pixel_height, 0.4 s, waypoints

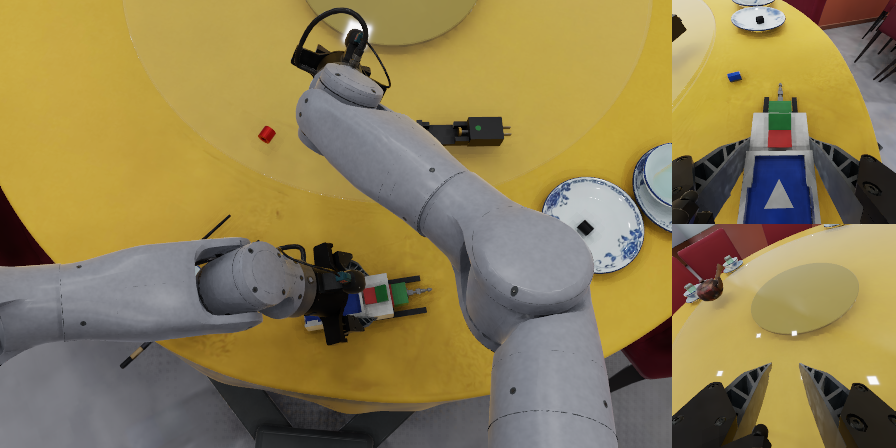R 5 820 541, 2 68 73, 91 29 -30, 31. L 44 903 181, 64 76 10, 15 0 -99, 62. Camera 940, 0 95 31, 100 0 0

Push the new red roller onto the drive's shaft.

R276112090468512517501 L365299037500500500488
